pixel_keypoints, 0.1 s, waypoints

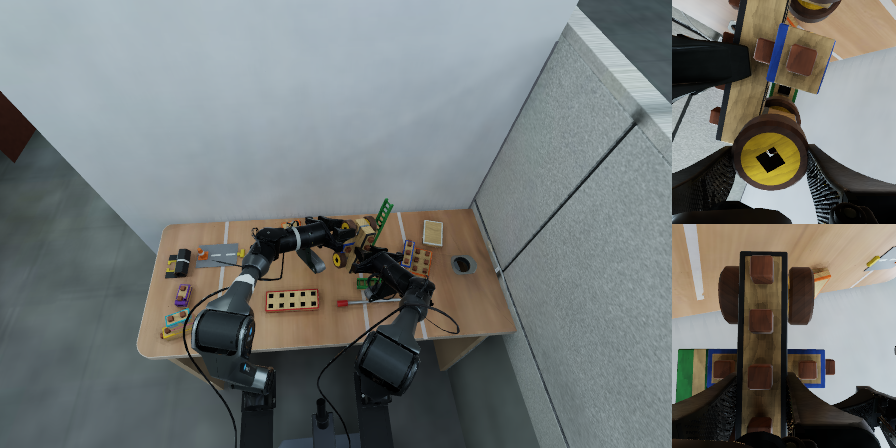R 75 75 981, -54 -38 75, -84 14 -53, 31. L 25 13 944, 84 -16 52, -53 -43 73, 51. Camera 1026, 0 -56 -83

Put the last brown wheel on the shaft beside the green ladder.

R555571500530539492523540509 L472518503508503487514510519
